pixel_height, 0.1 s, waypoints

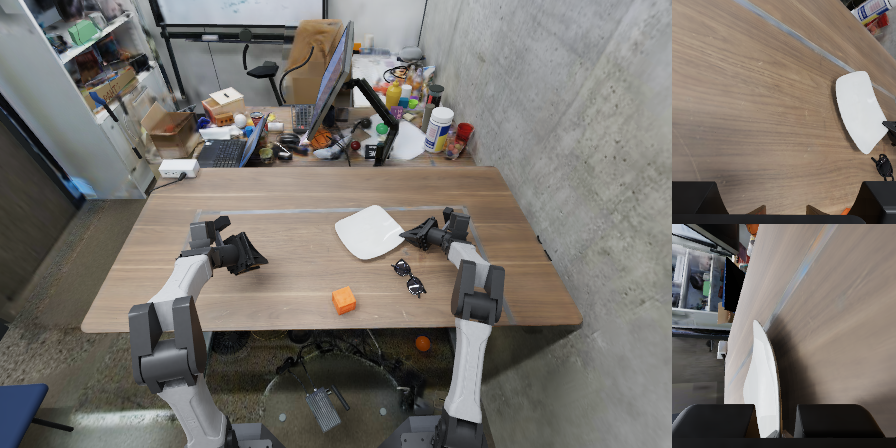R 244 854 682, -67 35 65, 38 92 -10, 2. L -212 783 513, 50 62 60, 76 -65 3, 35. Camera 888, 1 76 65, 100 -1 0

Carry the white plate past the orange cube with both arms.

R378239037500482502498 L271256065494503460501
